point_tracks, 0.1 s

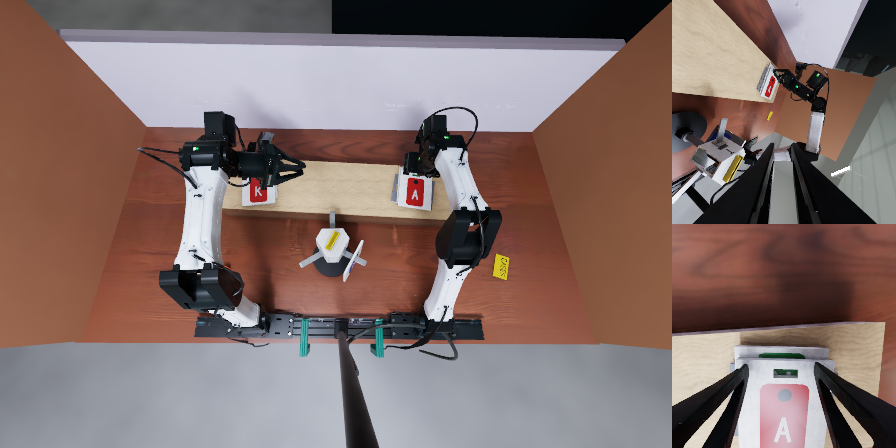R 277 -184 898, 2 4 100, 99 10 -3, 69. L -94 -140 646, 88 -5 46, 35 -58 -73, 16. Camera 896, 1 -34 -94
0: (428.3, 160.4, 0.778)
1: (403.6, 169.0, 0.899)
2: (429.8, 171.6, 0.897)
10: (247.3, 164.6, 0.590)
11: (299.8, 161.5, 0.632)
12: (296.2, 172.5, 0.659)

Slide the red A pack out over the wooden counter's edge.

0: (428.6, 158.0, 0.784)
1: (404.4, 165.6, 0.906)
2: (430.6, 169.1, 0.903)
10: (247.3, 164.6, 0.590)
11: (299.8, 161.6, 0.633)
12: (296.3, 172.4, 0.659)
